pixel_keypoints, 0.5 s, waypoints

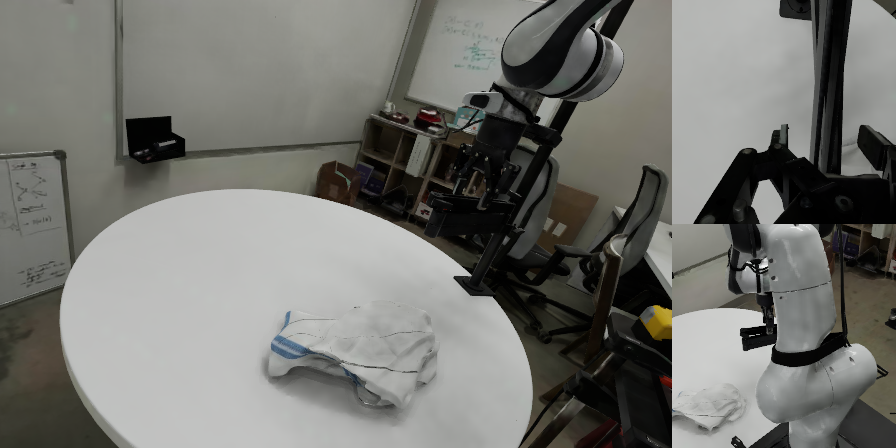R 272 -51 705, -26 87 41, 41 49 -77, 63. Camera 415, 26 -87 -41

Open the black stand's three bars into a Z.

R659378497628458468638467528
